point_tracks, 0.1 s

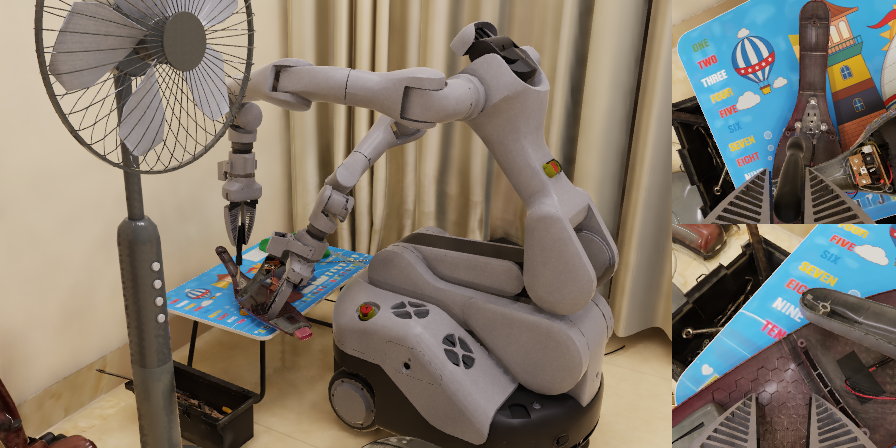R -168 227 1862, -48 83 27, -6 -34 94, 39. L -258 43 1901, -6 96 27, 78 -12 61, 24. Camera 875, 0 -94 -34
0: (293.0, 273.3, 1.830)
1: (271.5, 315.9, 1.835)
2: (271.9, 305.6, 1.890)
10: (240.5, 196.3, 1.869)
11: (246.5, 238.9, 1.915)
12: (232.2, 241.1, 1.888)

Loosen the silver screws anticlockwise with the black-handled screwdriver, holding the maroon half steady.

0: (293.8, 274.0, 1.830)
1: (272.8, 316.9, 1.835)
2: (273.1, 306.4, 1.890)
10: (239.5, 195.9, 1.869)
11: (241.3, 239.1, 1.907)
12: (234.9, 240.0, 1.895)
